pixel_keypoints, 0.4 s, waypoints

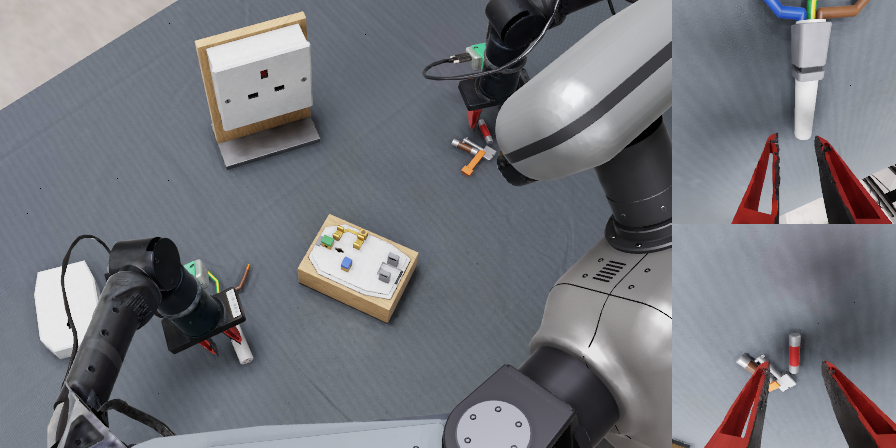R 245 -167 1353, 0 49 87, 96 -23 13, 42. L -152 165 1155, 30 49 82, 90 -43 -8, 29. Camera 1132, 0 -49 -87

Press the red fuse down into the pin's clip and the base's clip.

R660288517636362517659354514 L352624500408665500374689500
